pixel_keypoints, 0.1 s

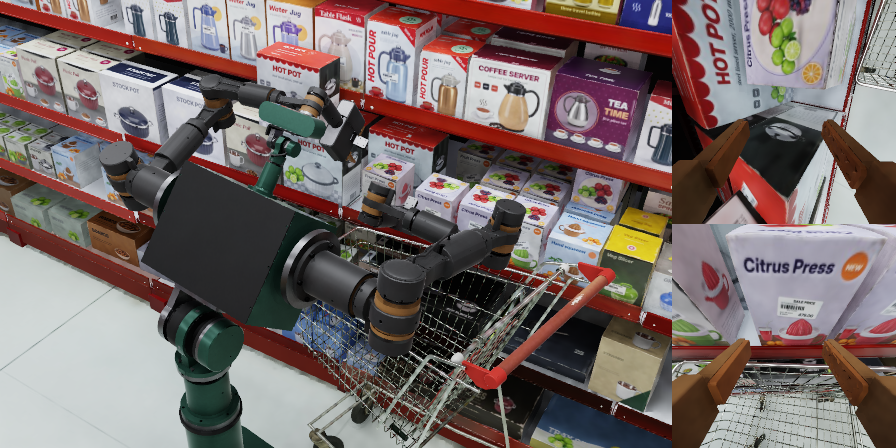R 214 -15 1994, 49 -1 87, 83 31 -47, 50. L 58 -206 2103, 38 42 82, -44 86 -24, 51. Base. Head 0 30. Camera 1237, 0 -83 -56

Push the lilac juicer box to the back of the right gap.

R561491501567484502592498501 L505357500516405500525377500 B500500500
